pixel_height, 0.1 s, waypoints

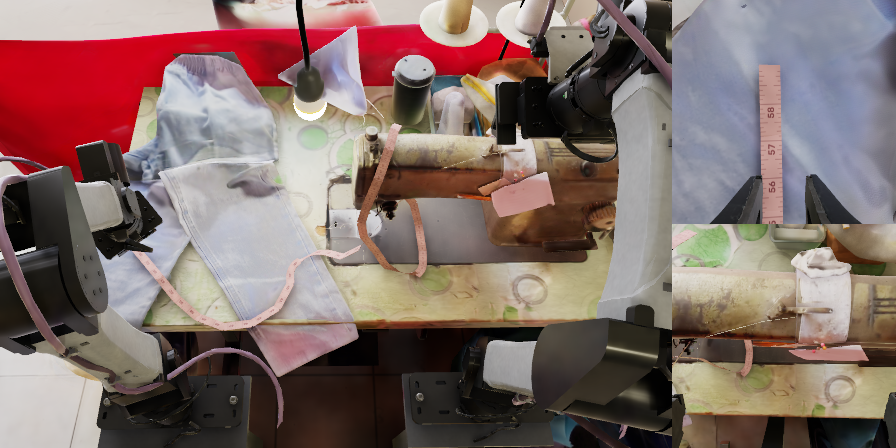R 252 475 395, -3 90 43, 100 2 3, 90. L -349 760 395, -28 91 32, 73 -1 68, 19. Camera 835, 1 88 48, 100 -1 0

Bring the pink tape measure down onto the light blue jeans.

R535127360 L130241065497499498501
